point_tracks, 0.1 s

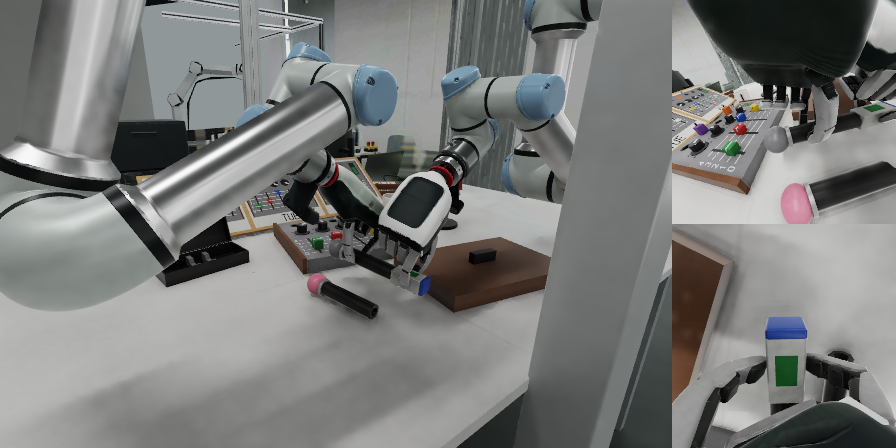R 149 108 723, -12 90 41, -65 24 -72, 31, tips 26 106 205, 30 151 206, 11 102 144, -14 105 142, -31 108 141. L 49 72 801, -5 93 35, 66 -23 71, 29, tips -30 97 211, -32 141 212, -14 98 148, 10 103 143, 26 109 141. Camera 398, 0 -95 -31
0: (423.5, 223.9, 0.674)
1: (416.4, 273.6, 0.742)
2: (403.5, 282.4, 0.705)
3: (0.026, 0.106, 0.205)
4: (0.030, 0.151, 0.206)
5: (0.011, 0.102, 0.144)
6: (-0.014, 0.105, 0.142)
7: (-0.031, 0.108, 0.141)
10: (362.3, 205.1, 0.759)
11: (364.7, 253.2, 0.819)
12: (351.0, 259.8, 0.784)
13: (-0.030, 0.097, 0.211)
14: (-0.032, 0.141, 0.212)
15: (-0.014, 0.098, 0.148)
16: (0.010, 0.103, 0.143)
17: (0.026, 0.109, 0.141)

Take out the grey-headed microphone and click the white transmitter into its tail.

0: (421.9, 223.0, 0.676)
1: (416.9, 271.1, 0.751)
2: (398.6, 282.9, 0.700)
3: (0.028, 0.102, 0.207)
4: (0.030, 0.158, 0.208)
10: (363.2, 205.2, 0.758)
11: (361.8, 255.4, 0.807)
12: (356.3, 258.1, 0.793)
13: (-0.030, 0.097, 0.212)
14: (-0.032, 0.140, 0.212)
